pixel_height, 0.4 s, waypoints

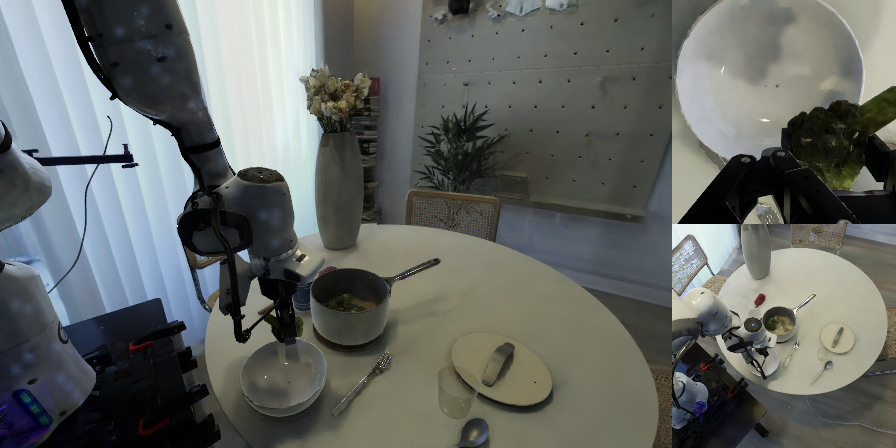R -107 462 535, 3 99 12, -28 -11 95, 50. Camera 590, -1 39 92, 100 2 0

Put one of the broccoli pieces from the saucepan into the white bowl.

R287362049502497496460
